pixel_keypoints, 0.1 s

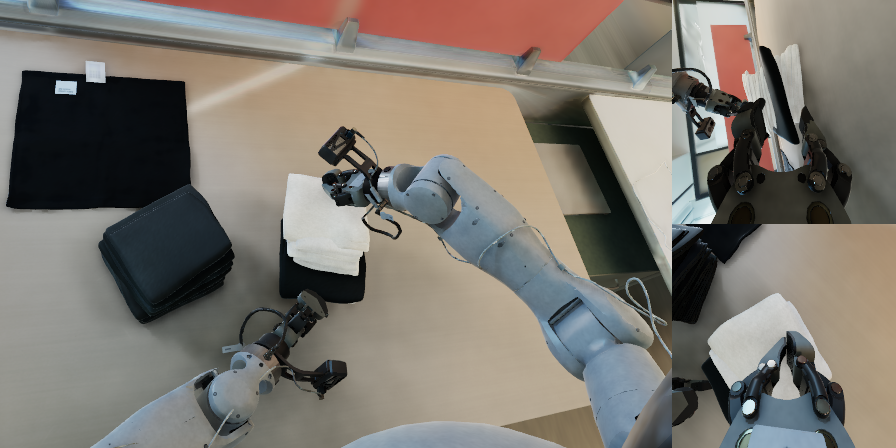R -20 -72 921, -76 -6 65, 52 -66 55, 0. L -48 156 878, 48 -45 75, -47 59 65, 43. Camera 870, 34 -43 -84

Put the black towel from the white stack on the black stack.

R538448504486452504492443504 L442676509469629510485602506
